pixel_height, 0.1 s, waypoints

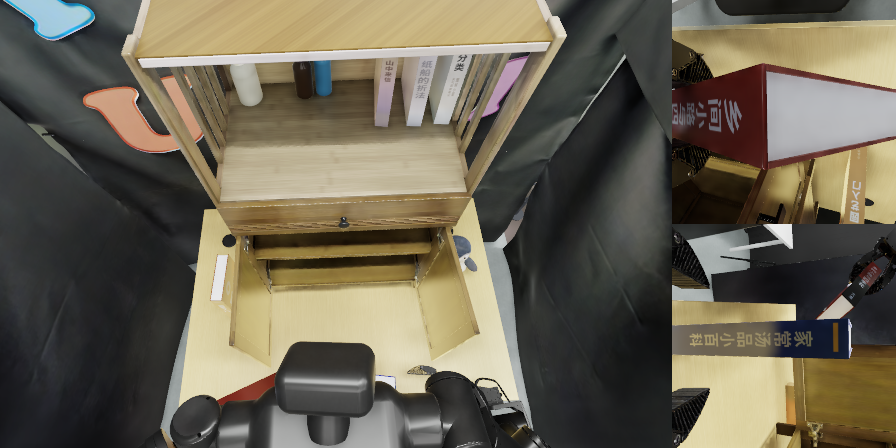R 196 1300 66, -97 24 10, 10 0 99, 86. L -232 1158 -24, 19 70 69, -13 -68 72, 38. Camera 1427, -2 90 44, 100 2 0

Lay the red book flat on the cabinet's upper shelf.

R407389127500500500499 L274416291509494479462
